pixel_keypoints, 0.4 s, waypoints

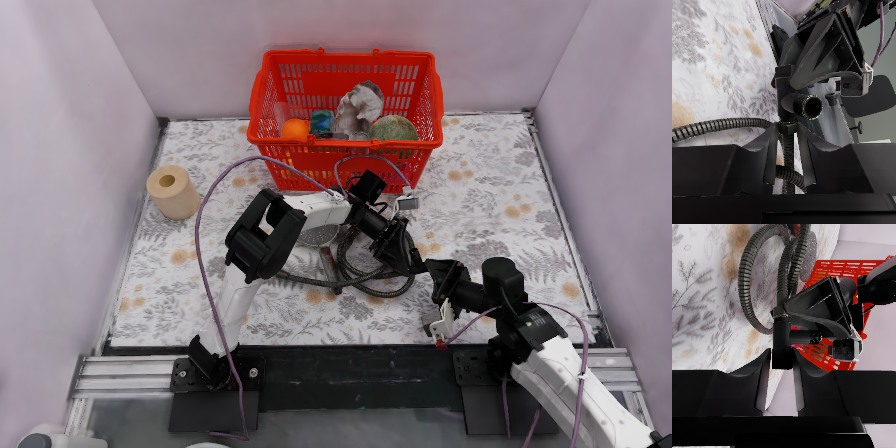R 209 100 915, -73 -17 67, -41 -68 -61, 26. L 157 97 940, 79 58 -18, -32 14 -94, 23. Camera 947, -3 -51 -86

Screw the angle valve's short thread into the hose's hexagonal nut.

R639592507589574497587566515 L528516499568565511570561487
